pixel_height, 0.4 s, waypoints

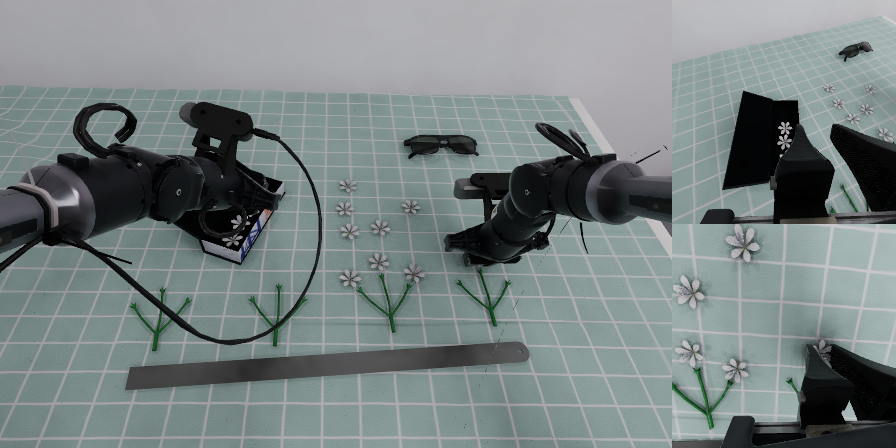R 243 530 363, -2 97 26, 100 0 6, 22. L -109 419 402, 24 69 68, 94 1 -34, 36. Camera 542, 3 78 63, 100 -4 0

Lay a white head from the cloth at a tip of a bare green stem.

R478255013501500501489 L248185124500500500501
